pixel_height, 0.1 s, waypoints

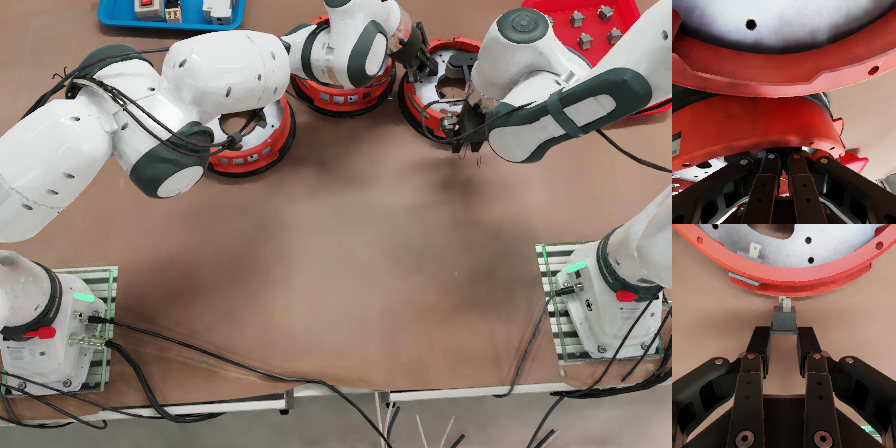R 256 1015 536, -1 100 2, 100 1 6, 24. L 201 1035 733, 54 83 16, 7 -24 97, 0. Camera 1085, 0 94 34, 100 0 0

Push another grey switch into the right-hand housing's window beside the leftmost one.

R463140065498500499476 L423079026497501504499
